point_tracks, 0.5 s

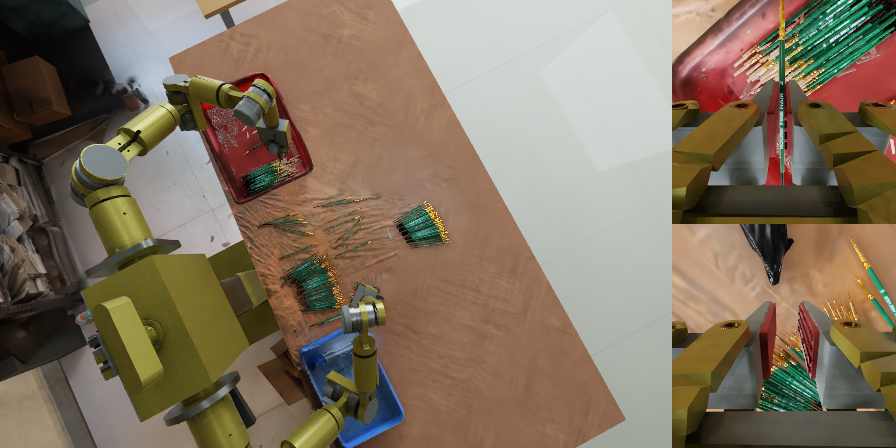R 64 241 1198, -13 4 99, -39 92 -9, 16. L -195 -242 1194, -3 28 96, -98 -18 2, 4. Camera 1287, 0 -8 -100
0: (360.9, 298.0, 1.079)
1: (356.1, 287.4, 1.200)
2: (352.2, 296.9, 1.197)
10: (275.9, 137.5, 1.079)
11: (277.3, 154.7, 1.194)
12: (283.9, 155.9, 1.194)

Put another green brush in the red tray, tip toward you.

0: (358.7, 289.1, 1.083)
1: (355.9, 278.2, 1.203)
2: (353.8, 288.6, 1.202)
10: (270.6, 133.5, 1.080)
11: (271.7, 150.2, 1.196)
12: (276.9, 152.4, 1.195)
